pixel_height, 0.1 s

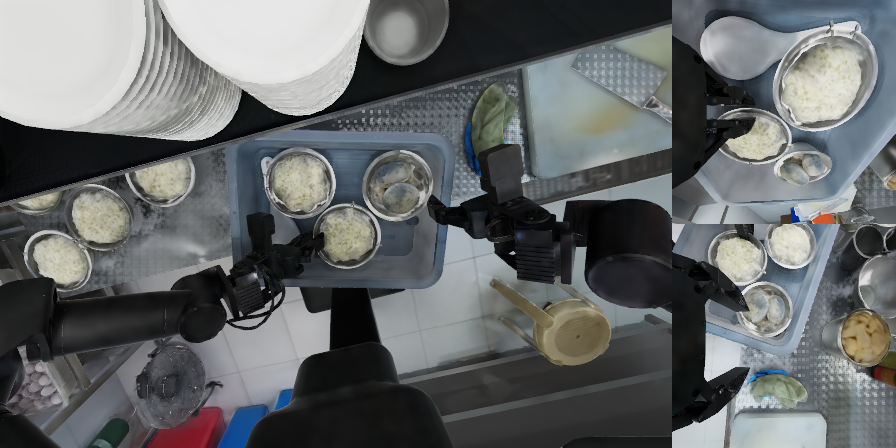R 250 616 -75, -7 98 18, 94 1 33, 99. L -48 728 -210, 50 85 16, 86 -50 -1, 20. Camera 805, 0 97 -23, 100 0 0

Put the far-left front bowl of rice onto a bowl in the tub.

R454190189500500500499 L307243108500494501511
